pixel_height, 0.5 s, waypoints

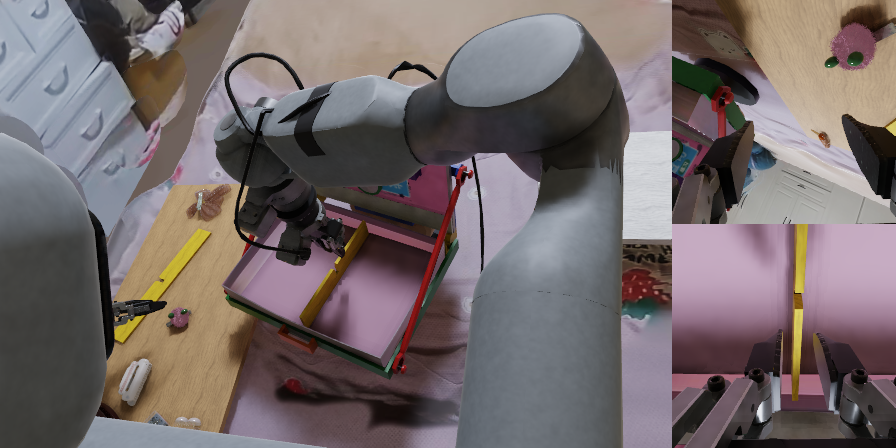R -150 675 542, 12 97 22, -86 -1 51, 23. L -494 708 504, 64 58 51, -77 47 44, 57. Camera 860, -16 74 66, 98 22 0

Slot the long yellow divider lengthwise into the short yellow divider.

R336250186500500500501 L130300088519501552501
